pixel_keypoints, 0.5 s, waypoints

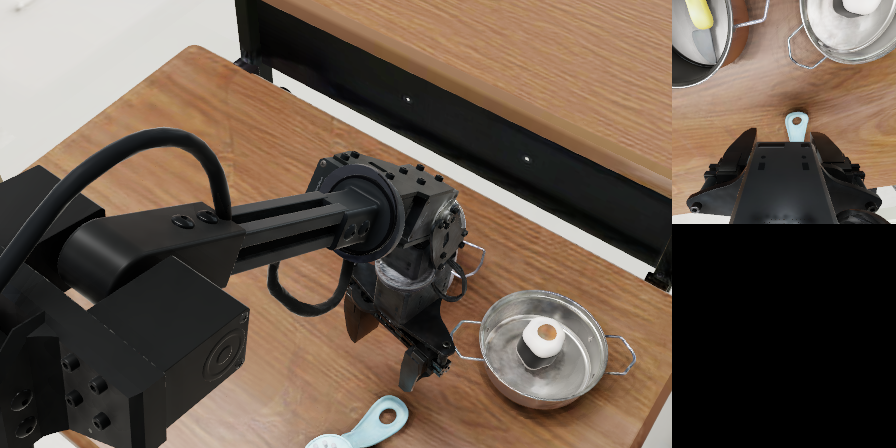R 39 91 617, -6 66 75, 66 58 -47, 46. Camera 613, 0 -62 -78

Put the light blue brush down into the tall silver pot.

R578598516516707507580803504
